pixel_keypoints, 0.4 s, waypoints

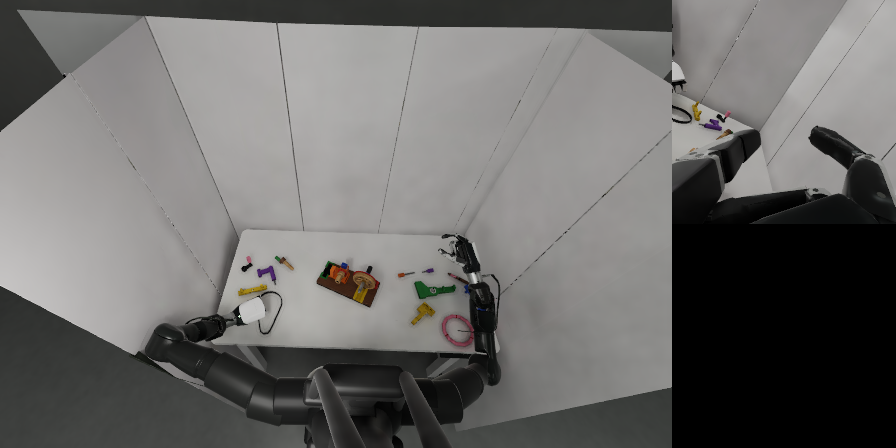R 390 73 1027, -96 -27 6, 27 -96 9, 36, tips -9 121 178, -7 179 178, -9 119 109, -35 125 113, -59 129 105. L -332 392 1193, -11 35 93, 95 -23 20, 21, tips 7 128 179, 7 172 178, 12 121 112, 39 124 115, 64 129 106. Camera 1200, 1 -64 -77

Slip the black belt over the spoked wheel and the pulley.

R638543500604543500607517501t500500500i500500500m500500500r500500500 L418636508426636506420639508t500500500i500501500
